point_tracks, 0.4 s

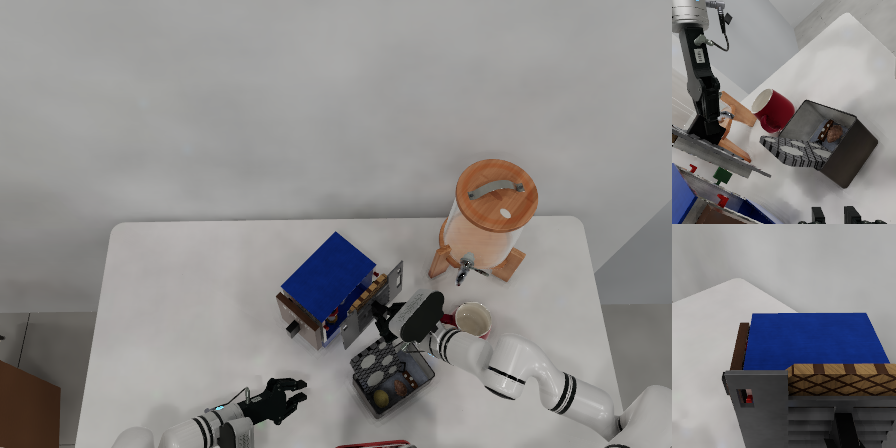R 90 175 1166, -48 -12 87, 69 -66 30, 14. L -71 326 1172, 77 -17 62, -1 96 28, 21. Camera 1328, -1 -44 -90
0: (420.2, 330.9, 1.061)
1: (376.8, 320.4, 1.160)
2: (388.5, 308.0, 1.171)
10: (246.4, 413.9, 1.098)
11: (299.4, 400.5, 1.178)
12: (299.3, 382.0, 1.166)

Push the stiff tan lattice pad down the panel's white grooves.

0: (415.1, 344.1, 1.120)
1: (372.9, 328.6, 1.215)
2: (379.4, 321.5, 1.221)
10: (239.4, 419.5, 1.102)
11: (293.7, 405.0, 1.180)
12: (291.5, 385.3, 1.171)
